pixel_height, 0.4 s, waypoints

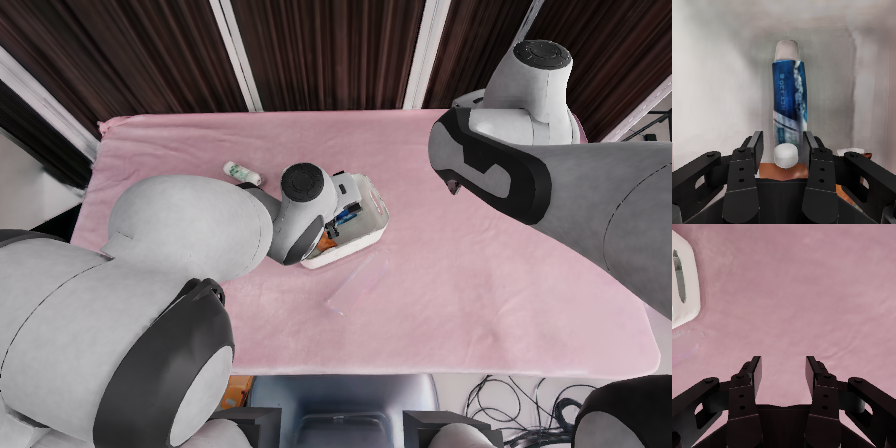R 248 664 376, 0 100 0, 92 0 39, 40. L -50 814 371, 6 97 25, 39 21 -90, 36. Camera 866, -3 92 40, 100 3 0

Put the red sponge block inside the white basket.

R465183202 L323202140500500500501
